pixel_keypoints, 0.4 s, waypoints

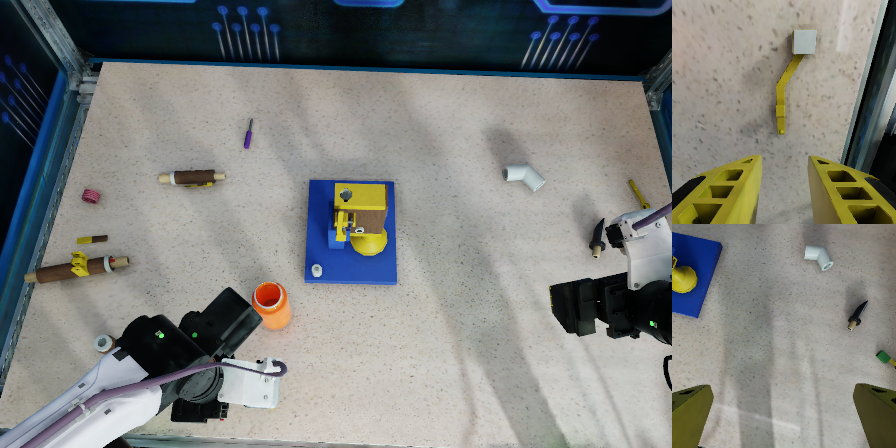R 319 73 629, -13 -15 98, 97 -20 10, 91. L -171 234 739, 0 42 91, -2 91 -42, 28. Camera 826, 1 -43 -90

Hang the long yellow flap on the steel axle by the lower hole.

R838639500720605500804575499 L365727537382775531386718533
